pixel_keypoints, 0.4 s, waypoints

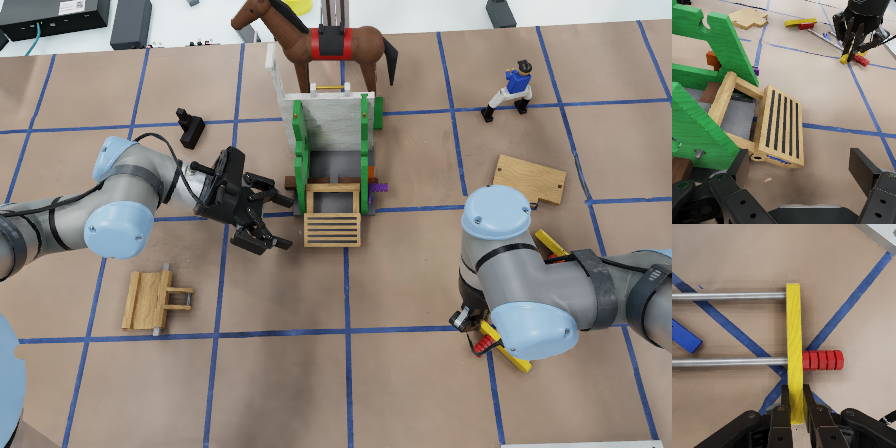R 249 166 754, 19 59 78, -74 61 -28, 14. L -80 2 784, 84 31 45, 1 81 -59, 87. Camera 791, -5 -40 -91

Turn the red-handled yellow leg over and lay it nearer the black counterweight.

R655580435653627441644640446 L394468500455540498458465502
